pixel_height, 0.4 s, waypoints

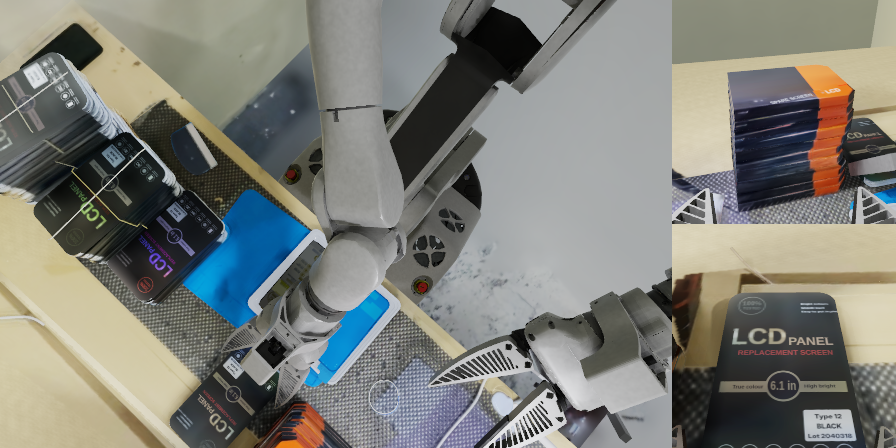R -131 681 -126, -49 71 -51, -72 0 69, 109. L 152 522 -142, -75 43 -50, -55 0 83, 82. Base. Camera 702, 0 99 17, 100 0 0

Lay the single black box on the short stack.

R254374021500500500492 L461413179500500500502 B500500500
